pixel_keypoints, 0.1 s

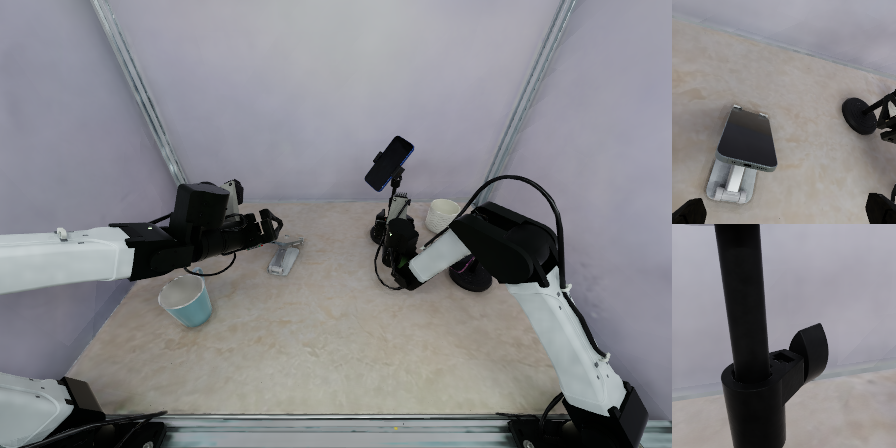R 176 -31 771, 17 -64 75, 99 12 -12, 52. L -174 13 588, 34 -12 93, 89 -27 -36, 92. Camera 575, 0 -77 -64

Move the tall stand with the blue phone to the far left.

R557523511545484512565486514 L388521500
